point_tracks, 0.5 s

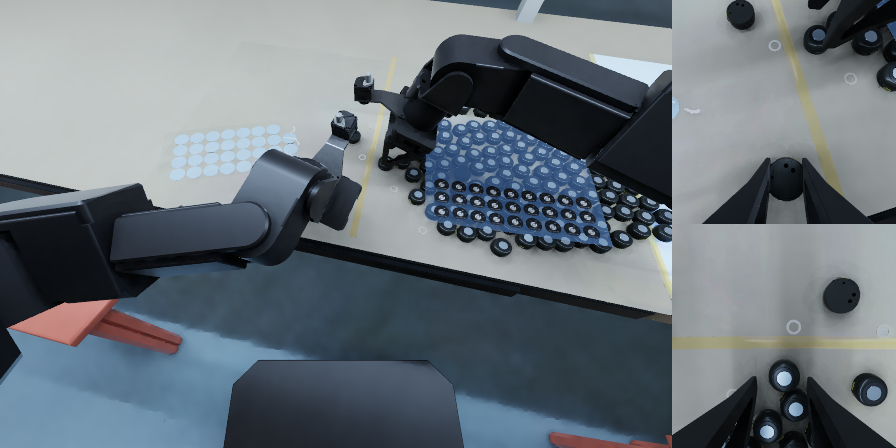R 93 -125 518, -33 39 86, 23 -85 47, 39. L -1 -42 470, 27 -2 96, 87 42 -24, 24. Base. Camera 422, 0 -50 -87
0: (431.6, 100.7, 0.415)
1: (387.0, 165.1, 0.504)
2: (392.1, 139.9, 0.532)
10: (307.1, 190.3, 0.355)
11: (347.5, 202.9, 0.465)
12: (323.1, 191.7, 0.476)
base: (0.000, 0.000, 0.000)

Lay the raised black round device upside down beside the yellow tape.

0: (431.6, 101.7, 0.419)
1: (386.9, 165.1, 0.508)
2: (392.3, 139.7, 0.537)
10: (307.4, 187.1, 0.360)
11: (344.5, 197.9, 0.471)
12: (326.2, 189.4, 0.479)
base: (0.000, 0.000, 0.001)
